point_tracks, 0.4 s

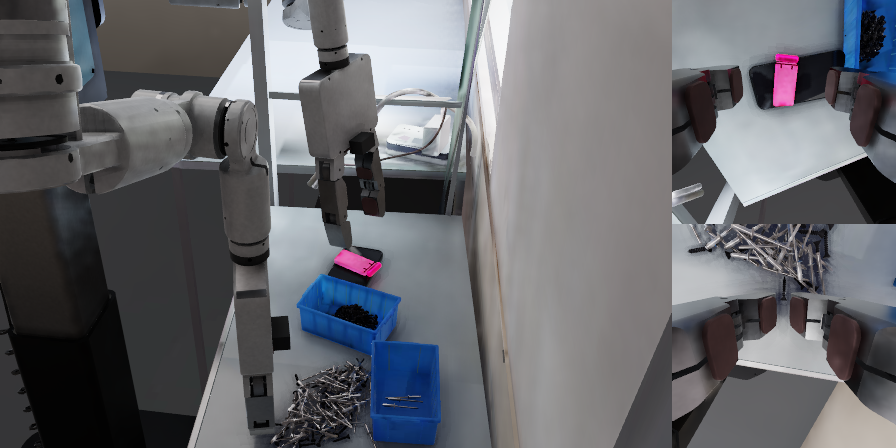R -103 269 1065, 0 83 56, 8 55 -83, 25. L 37 2 1319, 14 87 47, -55 46 -70, 101. Camera 830, 0 -83 -55
0: (257.1, 354.8, 0.998)
1: (261.6, 406.6, 1.083)
2: (261.6, 431.2, 1.046)
10: (348.3, 161.7, 1.263)
11: (338.5, 242.3, 1.277)
12: (376.0, 209.6, 1.361)

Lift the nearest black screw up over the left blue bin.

0: (256.5, 359.8, 1.004)
1: (260.7, 412.7, 1.086)
2: (260.6, 434.5, 1.053)
10: (348.3, 161.8, 1.264)
11: (338.6, 242.3, 1.277)
12: (375.9, 209.8, 1.361)
